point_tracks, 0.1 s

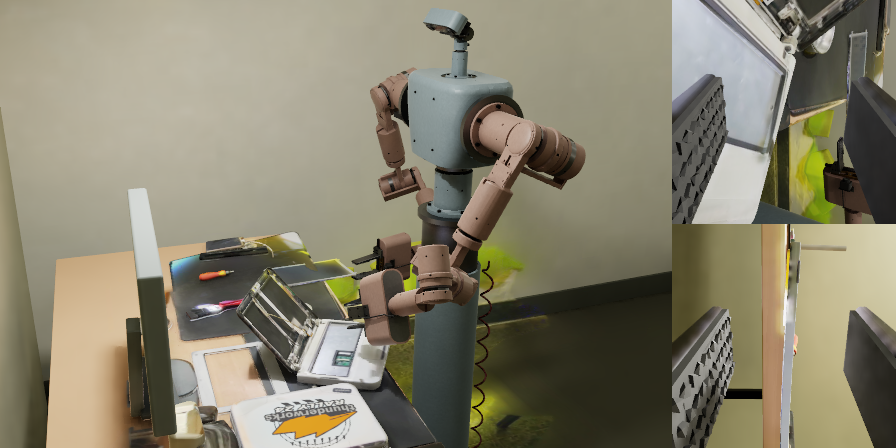R 63 134 2173, -83 20 -53, 0 -94 -34, 40. L 38 204 1643, -46 21 86, -13 -98 17, 43. Camera 873, 0 -94 -34
0: (389.4, 260.4, 2.236)
1: (357.2, 278.8, 2.183)
2: (357.4, 260.0, 2.162)
10: (380.5, 309.5, 1.540)
11: (350.9, 301.7, 1.649)
12: (354.8, 329.7, 1.638)

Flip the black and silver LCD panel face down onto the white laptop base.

0: (386.8, 261.7, 2.231)
1: (354.4, 280.0, 2.178)
2: (354.6, 260.8, 2.158)
10: (383.9, 311.2, 1.549)
11: (353.7, 300.8, 1.656)
12: (357.3, 328.3, 1.649)
